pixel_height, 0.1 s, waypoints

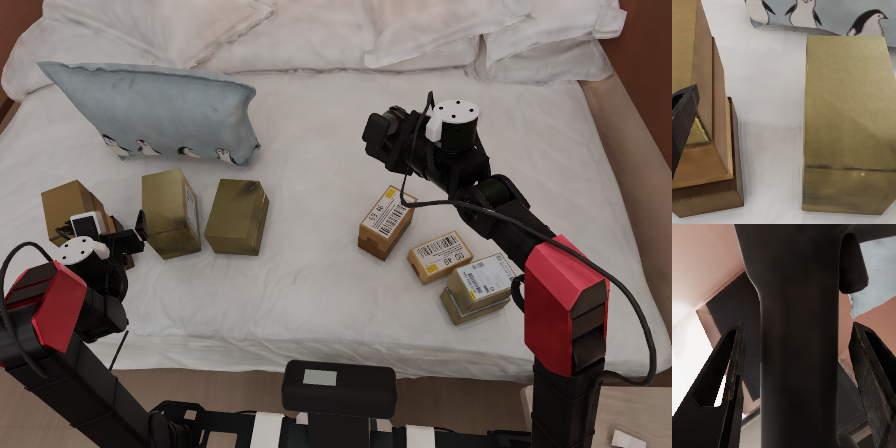R 82 488 499, -45 27 85, -40 79 -47, 44. L -471 668 420, -29 21 93, 96 3 29, 99. Camera 919, -2 85 52, 100 2 0

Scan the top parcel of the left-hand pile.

R388126430501499499456 L094220259503492500501
